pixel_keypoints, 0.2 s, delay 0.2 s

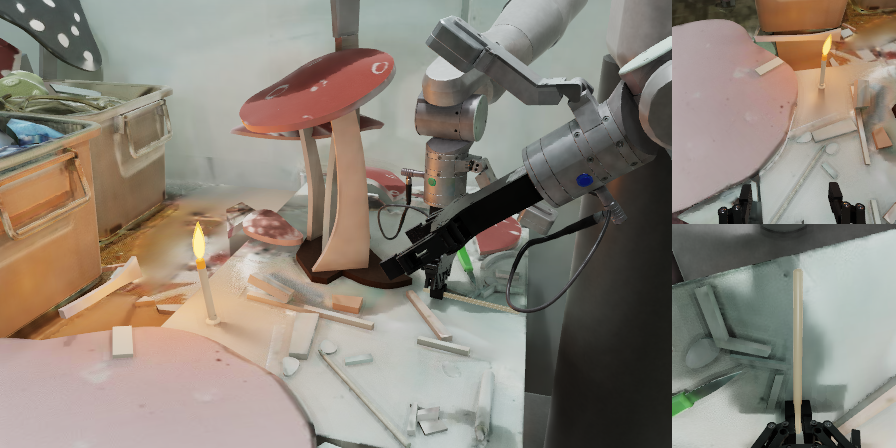R 148 94 915, 1 93 37, -47 33 -82, 6. L 69 22 592, -73 45 52, 39 -35 85, 70. Camera 447, 0 -92 -38

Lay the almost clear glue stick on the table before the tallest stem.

R608464492605577490600585495
